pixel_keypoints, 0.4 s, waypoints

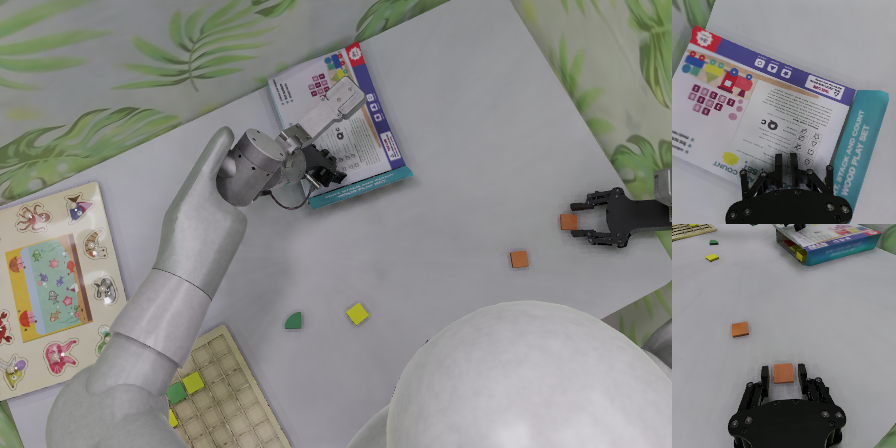R 384 -7 1142, -90 6 43, 5 -97 25, 35. L -16 -102 1137, 37 -14 92, 70 69 -17, 9. Camera 1124, 0 -26 -97

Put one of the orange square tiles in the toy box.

R826488507743519507742472506 L457417507495422506480402507
